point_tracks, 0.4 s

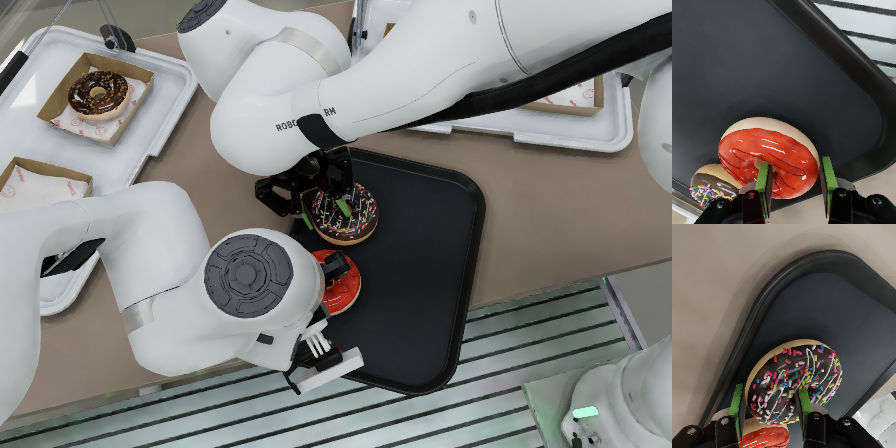R -15 -15 883, 35 61 71, 93 -32 -18, 48. L -39 89 832, 10 14 98, -87 50 1, 47. Camera 812, 0 -45 -89
0: (291.9, 155.9, 0.798)
1: (303.9, 221.4, 0.890)
2: (347.7, 205.9, 0.877)
10: (292.4, 286.2, 0.714)
11: (285.8, 302.6, 0.833)
12: (328.7, 277.9, 0.832)

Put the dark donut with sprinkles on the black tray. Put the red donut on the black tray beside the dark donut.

0: (297.7, 130.2, 0.776)
1: (307.6, 201.6, 0.865)
2: (352.0, 182.6, 0.859)
10: (289.4, 290.1, 0.683)
11: (282.2, 308.0, 0.801)
12: (325.9, 279.4, 0.801)
